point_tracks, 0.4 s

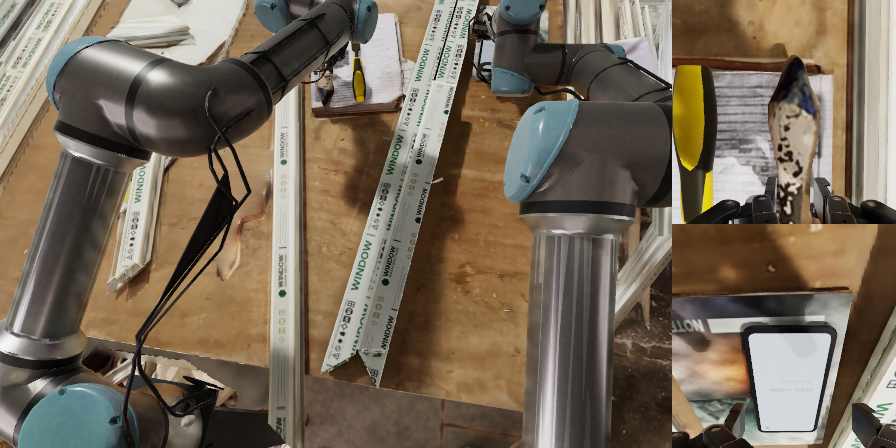R 394 -446 1054, 21 -18 96, -97 -18 18, 87. L -31 -390 1085, 9 42 91, -100 7 6, 34. Camera 866, -9 -41 -91
0: (506.9, 27.7, 0.939)
1: (521.6, 42.4, 1.044)
2: (476.1, 37.7, 1.063)
10: (317.6, 28.1, 0.976)
11: (312.7, 68.8, 1.087)
12: (334.4, 66.7, 1.083)

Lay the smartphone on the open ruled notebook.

0: (507.9, 33.6, 0.955)
1: (522.4, 47.4, 1.060)
2: (477.3, 42.6, 1.079)
10: (318.0, 29.5, 0.980)
11: (309.3, 70.2, 1.091)
12: (338.6, 67.5, 1.086)
